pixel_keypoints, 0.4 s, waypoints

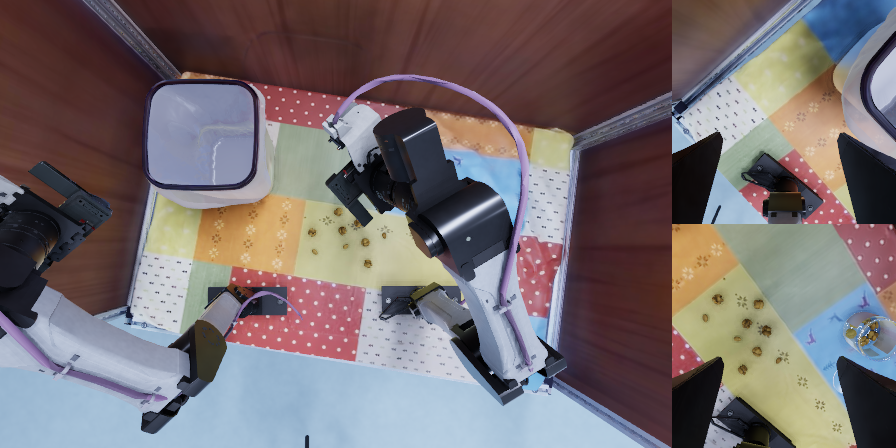R 56 -75 544, -41 -36 84, 71 -71 4, 87. L -408 -6 499, -41 -41 82, 75 -66 5, 87. Camera 869, 0 -6 -100

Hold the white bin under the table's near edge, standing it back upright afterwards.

R509454493455482484477394476 L216561474263464471210535471
